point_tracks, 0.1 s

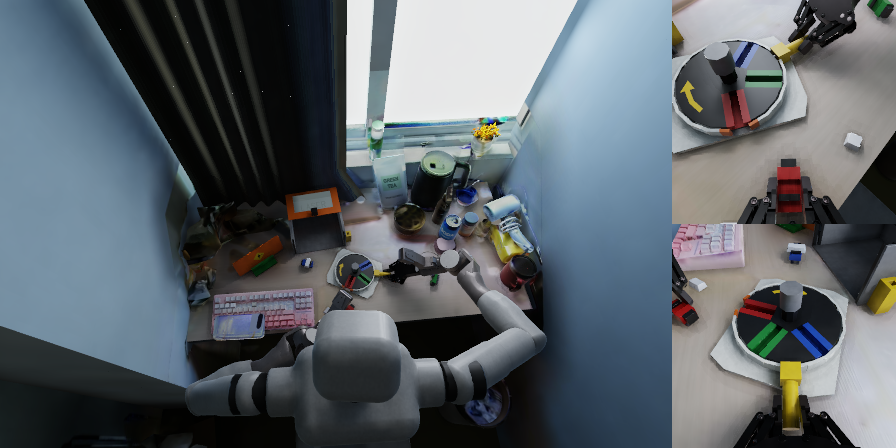R 187 186 1406, -80 23 55, 9 -86 49, 16. L 41 307 1334, 49 -17 85, 77 54 -34, 23. Camera 1335, -2 -50 -87
0: (416.0, 268.8, 1.340)
1: (386.3, 278.6, 1.397)
2: (386.5, 269.6, 1.415)
10: (330.4, 324.6, 1.231)
11: (352.3, 314.9, 1.326)
12: (342.9, 307.4, 1.341)

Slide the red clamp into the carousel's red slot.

0: (416.3, 268.6, 1.340)
1: (386.5, 276.4, 1.401)
2: (386.7, 271.4, 1.411)
10: (330.4, 324.6, 1.231)
11: (351.5, 314.2, 1.328)
12: (343.6, 308.0, 1.340)
